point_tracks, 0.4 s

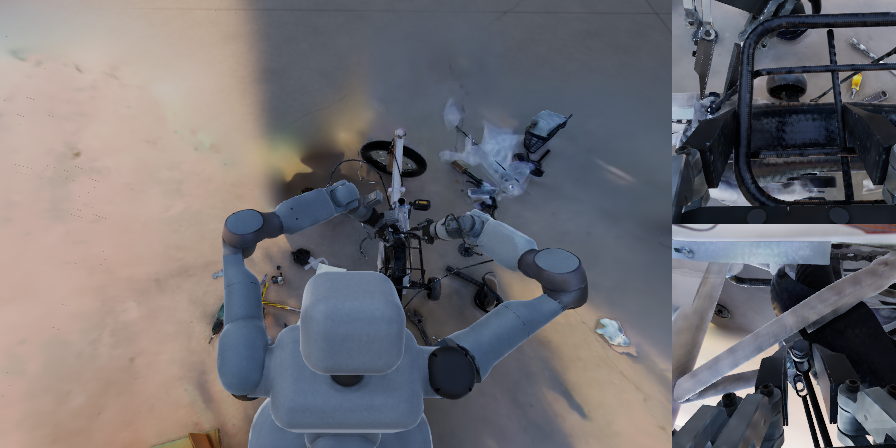R 278 38 1417, -57 12 81, -6 98 -18, 19. L 230 56 1331, 70 49 53, -6 77 -63, 67. Camera 1565, 1 -51 -86
0: (433.3, 230.8, 1.320)
1: (408.8, 229.0, 1.421)
2: (408.6, 239.0, 1.414)
10: (378.7, 223.4, 1.267)
11: (400.5, 249.5, 1.303)
12: (399.4, 230.2, 1.358)

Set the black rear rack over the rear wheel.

0: (437.2, 231.0, 1.323)
1: (411.7, 231.6, 1.420)
2: (411.6, 236.8, 1.416)
10: (378.8, 223.5, 1.267)
11: (400.3, 244.9, 1.316)
12: (399.7, 234.6, 1.345)
